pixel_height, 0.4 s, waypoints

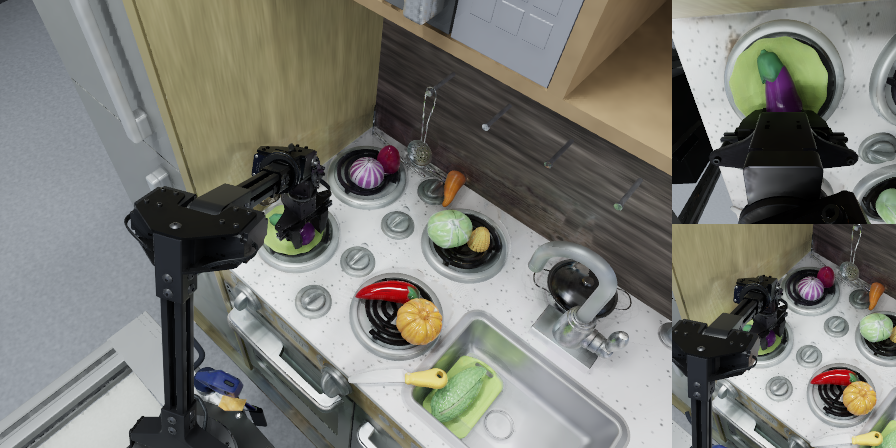R -39 681 468, 1 100 -1, 74 0 67, 34. Camera 724, 1 82 58, 100 -1 0

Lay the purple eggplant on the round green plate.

R306231043500500500516
